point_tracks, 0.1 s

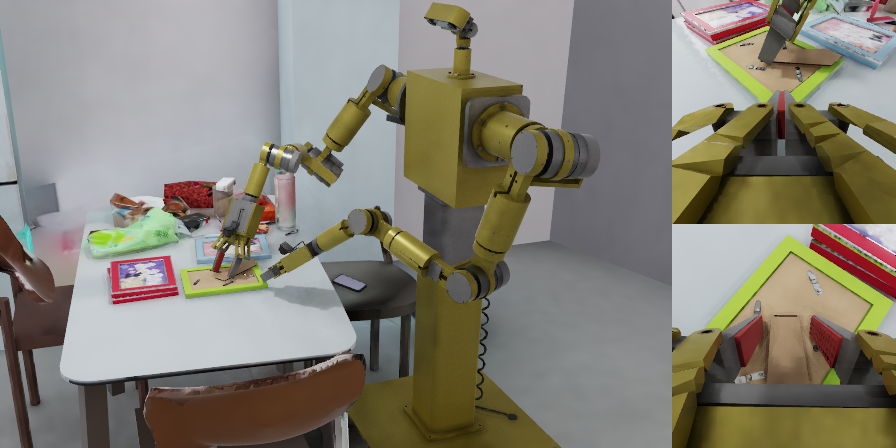R -306 128 2063, -33 94 -10, -79 -22 57, 52. L -185 139 2019, -70 42 58, 49 -31 81, 0. Camera 861, 0 -94 -34
0: (239.0, 229.6, 2.075)
1: (233.5, 274.3, 2.043)
2: (214.8, 267.6, 2.084)
10: (296.6, 258.5, 1.949)
11: (268.7, 274.7, 2.027)
12: (264.5, 277.4, 2.011)

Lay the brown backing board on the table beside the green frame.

0: (239.6, 230.8, 2.078)
1: (234.5, 275.6, 2.045)
2: (215.2, 268.7, 2.087)
10: (296.4, 260.0, 1.950)
11: (268.4, 276.0, 2.028)
12: (264.1, 278.8, 2.012)
